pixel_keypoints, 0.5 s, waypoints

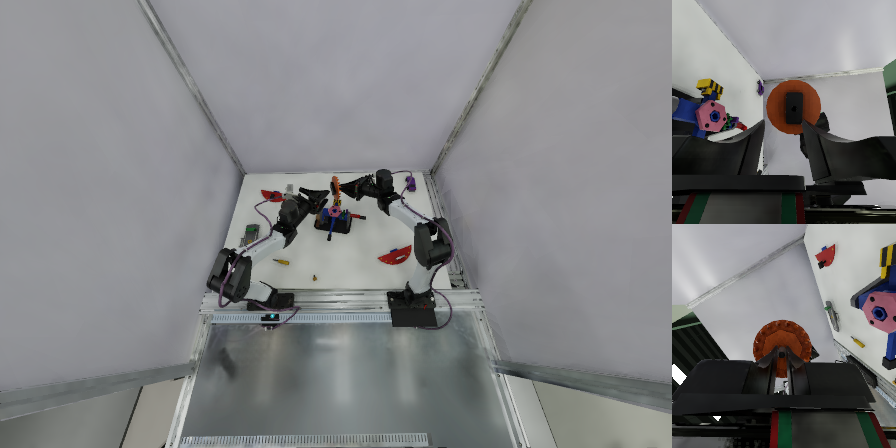R 25 -159 889, -87 -29 41, 0 82 57, 12. L -46 -118 875, 52 -72 46, 14 -46 -88, 57. Camera 970, -2 -49 -87

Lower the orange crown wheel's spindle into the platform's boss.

R531454500506442504506448495 L477480498494440488491459502
